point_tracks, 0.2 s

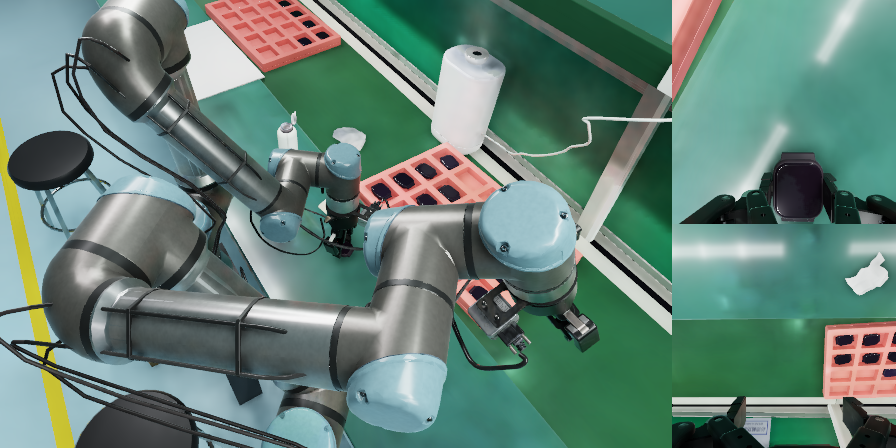R 293 116 670, 42 38 82, -49 -67 56, 87. L 15 58 1234, -1 63 78, -49 68 -55, 47. Camera 1011, 0 -63 -78
0: (541.8, 284.3, 0.571)
1: (578.0, 339.3, 0.640)
2: (520.9, 280.0, 0.700)
10: (342.5, 216.7, 1.141)
11: (335.3, 256.1, 1.216)
12: (348.1, 237.7, 1.253)

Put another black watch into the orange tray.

10: (350.3, 206.1, 1.113)
11: (346.3, 241.4, 1.199)
12: (351.6, 234.1, 1.213)
